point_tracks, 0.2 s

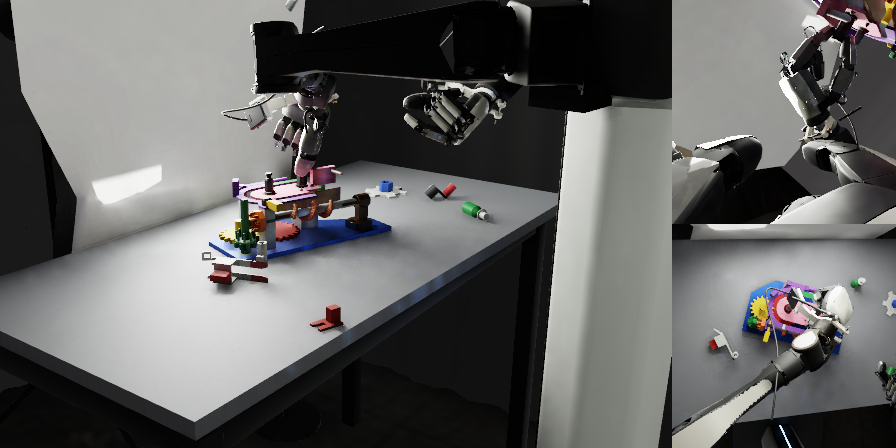R 145 -220 1526, -100 -8 -1, -4 66 -75, 30, tips -12 -100 80, -12 -44 85, -23 -74 14, -41 -74 7, -58 -73 -5. L -67 -105 1515, -1 97 23, -6 -23 97, 18, tips 14 -93 77, 13 -48 77, 18 -72 14, 35 -73 4, 53 -71 -3. Camera 492, 0 -95 -31
0: (471.4, 115.8, 1.527)
1: (409.8, 104.0, 1.544)
2: (410.6, 118.3, 1.507)
3: (-0.012, -0.100, 0.080)
4: (-0.012, -0.044, 0.085)
5: (-0.023, -0.074, 0.014)
6: (-0.041, -0.074, 0.007)
7: (-0.058, -0.073, -0.005)
10: (301.3, 107.3, 1.487)
11: (301.0, 168.1, 1.533)
12: (301.3, 171.3, 1.497)
13: (0.014, -0.093, 0.077)
14: (0.013, -0.048, 0.077)
15: (0.018, -0.072, 0.014)
16: (0.035, -0.073, 0.004)
17: (0.053, -0.071, -0.003)

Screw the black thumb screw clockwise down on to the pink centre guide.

0: (471.3, 115.9, 1.527)
1: (409.7, 103.2, 1.546)
2: (410.6, 119.1, 1.505)
4: (-0.012, -0.045, 0.085)
10: (300.4, 108.1, 1.487)
11: (301.0, 169.7, 1.524)
12: (301.2, 171.4, 1.505)
